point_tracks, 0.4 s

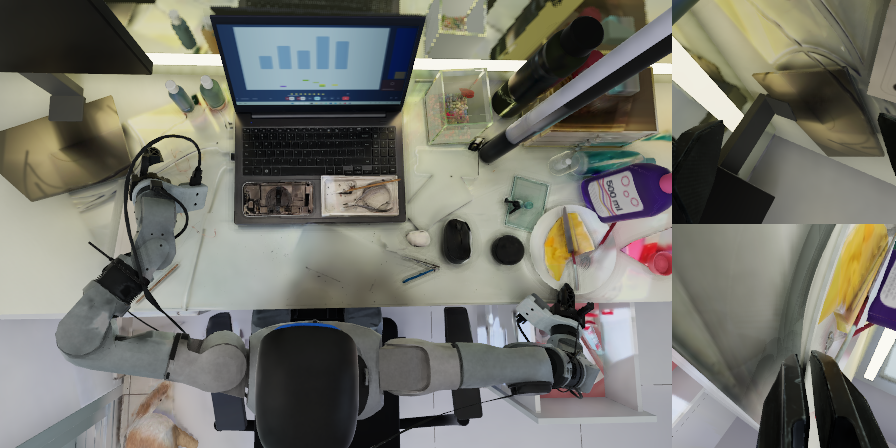R 483 136 857, 37 -67 64, 18 -63 -76, 4. L -346 -96 745, -43 -49 76, -31 87 38, 82. Camera 863, 5 -11 -99
0: (564.6, 337.2, 0.780)
1: (561.7, 291.6, 0.866)
2: (568.7, 285.8, 0.848)
10: (153.1, 200.9, 0.654)
11: (143.5, 196.7, 0.764)
12: (151.1, 145.7, 0.725)

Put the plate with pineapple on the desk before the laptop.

0: (562.3, 339.9, 0.782)
1: (562.0, 291.5, 0.861)
2: (567.9, 287.3, 0.845)
10: (153.2, 200.9, 0.654)
11: (143.6, 196.8, 0.764)
12: (151.2, 145.5, 0.725)
